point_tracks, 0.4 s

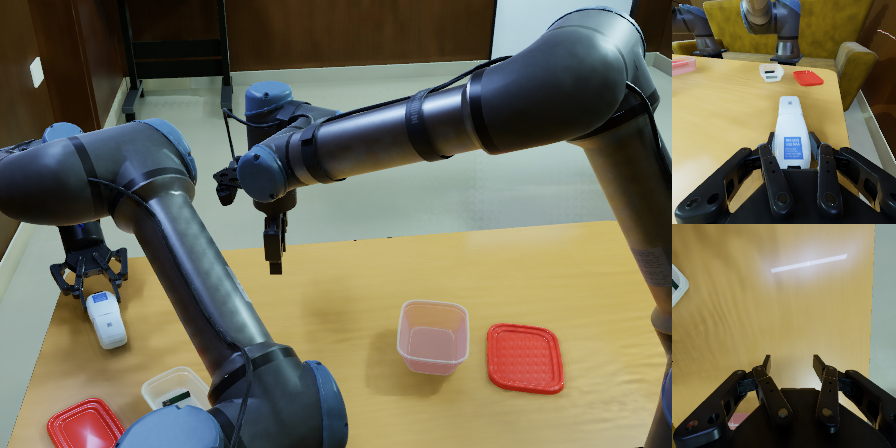R -104 64 1210, 0 86 51, 2 -51 86, 66. L -427 141 1229, 40 81 -43, -89 23 -39, 53. Camera 775, 0 -86 -51
0: (274.9, 201.1, 1.148)
1: (275.6, 273.6, 1.173)
2: (280.4, 246.6, 1.247)
10: (85.6, 247.5, 1.281)
11: (80.3, 307.3, 1.215)
12: (121.8, 296.2, 1.243)

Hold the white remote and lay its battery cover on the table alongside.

0: (274.9, 201.1, 1.148)
1: (275.7, 273.6, 1.173)
2: (280.3, 246.6, 1.247)
10: (92.7, 249.8, 1.259)
11: (129.8, 297.7, 1.227)
12: (143.9, 288.4, 1.251)
